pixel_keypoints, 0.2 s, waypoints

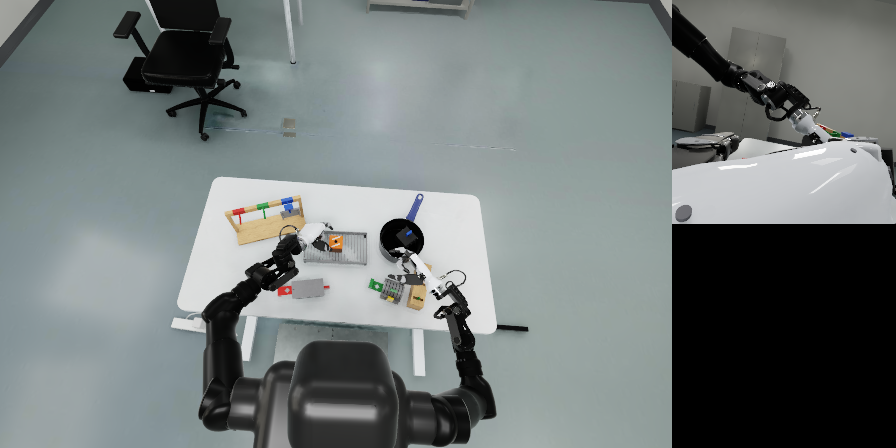R 177 128 1017, -96 -14 -25, 8 -97 24, 70, tips -52 92 196, -52 192 182, -63 128 153, -84 130 144, -104 131 134. L -18 58 1191, 81 28 51, 5 -91 42, 70, tips 39 107 194, 39 197 188, 56 130 159, 76 134 150, 96 137 141. Camera 1147, 2 -43 -90

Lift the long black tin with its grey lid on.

R587565500554581499555536501t500501500i500499501 L450516505481506494479544501t500500500i500499500
